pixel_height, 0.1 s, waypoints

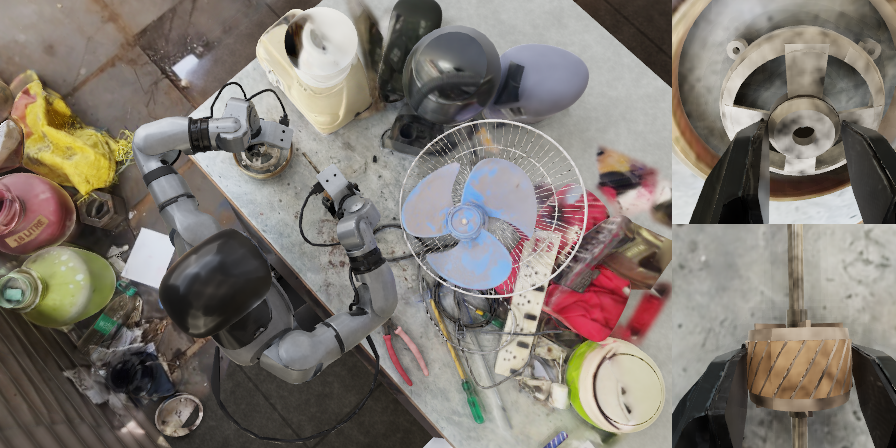R -9 906 208, -32 83 45, 79 -3 61, 50. L -189 897 316, 1 100 -3, -17 -3 -98, 36. Camera 938, -1 99 14, 100 1 0

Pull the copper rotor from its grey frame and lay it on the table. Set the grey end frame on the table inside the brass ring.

R336191033501500497485 L260146043502500499484
